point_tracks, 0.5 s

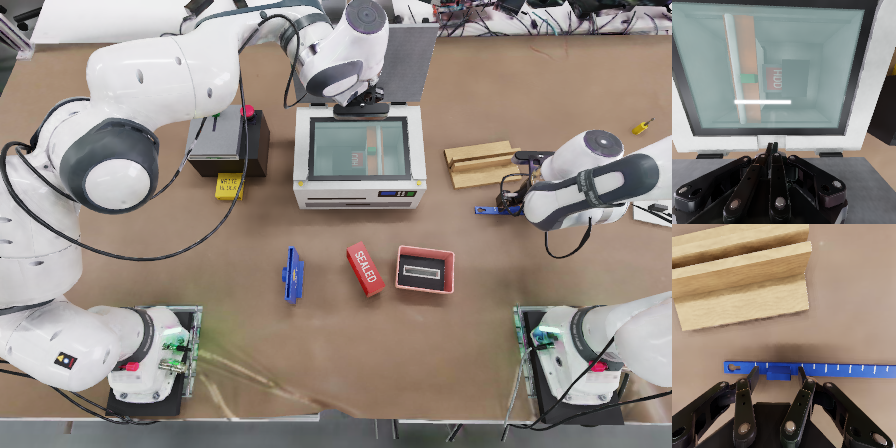R 501 -43 968, 0 31 95, 100 2 -1, 62. L 55 -313 911, 3 10 99, -100 1 2, 1. Camera 938, -2 -32 -95
0: (536.3, 191.8, 0.854)
1: (498.3, 208.5, 0.969)
2: (527.3, 209.1, 0.968)
10: (358.5, 83.8, 0.791)
11: (352.7, 106.7, 0.911)
12: (360.6, 106.6, 0.910)

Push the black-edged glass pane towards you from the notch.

0: (536.3, 191.7, 0.854)
1: (498.2, 208.4, 0.969)
2: (527.4, 209.1, 0.968)
10: (359.7, 88.3, 0.813)
11: (354.0, 109.8, 0.933)
12: (361.5, 109.7, 0.933)
